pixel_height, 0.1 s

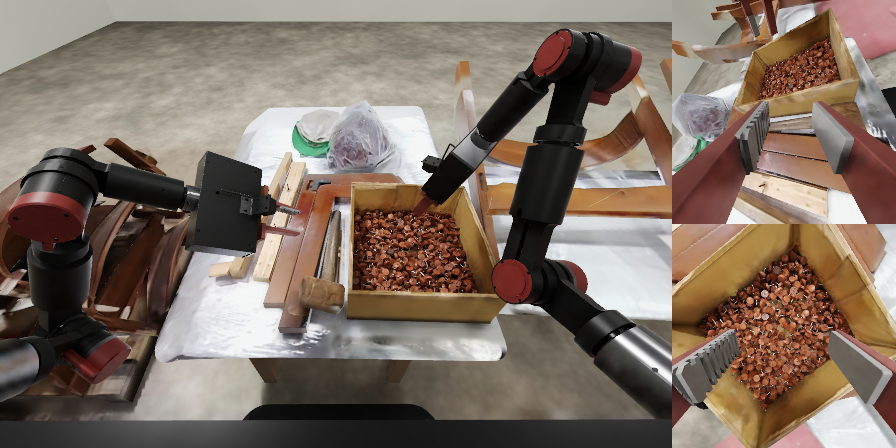R 182 392 432, -25 95 21, 64 0 77, 70. L -81 369 351, 76 58 27, 0 42 -91, 32. Base. Head 0 47. Camera 580, -1 73 68, 100 1 0

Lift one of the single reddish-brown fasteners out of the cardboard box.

R423210157503495500500 L291222211500500500499 B500500500
